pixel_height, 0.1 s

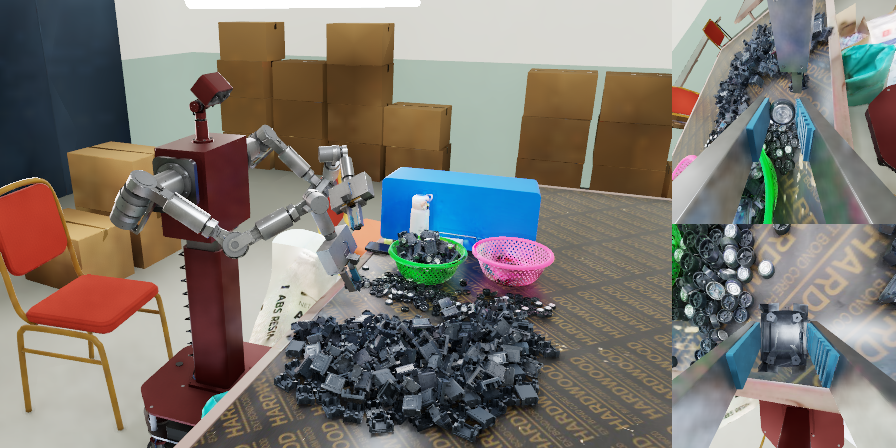R 55 792 1649, 42 91 4, -38 21 -90, 40. L 65 657 1800, 12 58 -80, -83 51 24, 23. Camera 863, 0 34 94, 100 0 0

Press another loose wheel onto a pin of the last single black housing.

R355274094527543497460 L356224206500500500477
